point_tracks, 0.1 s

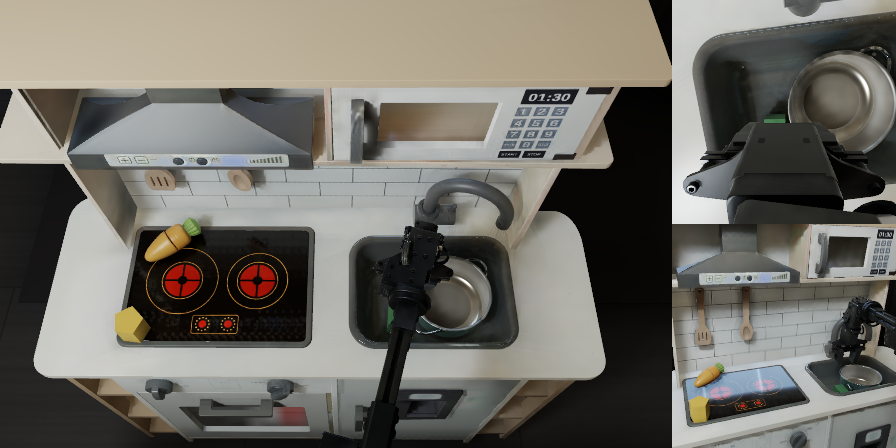R 105 77 856, 3 34 94, 99 11 -7, 31. Camera 842, -1 -49 -87
0: (419.6, 254.2, 0.743)
1: (392.7, 277.1, 0.858)
2: (429.6, 281.3, 0.854)

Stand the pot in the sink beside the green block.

0: (396.8, 263.3, 0.713)
1: (368.9, 284.6, 0.829)
2: (412.6, 288.3, 0.826)
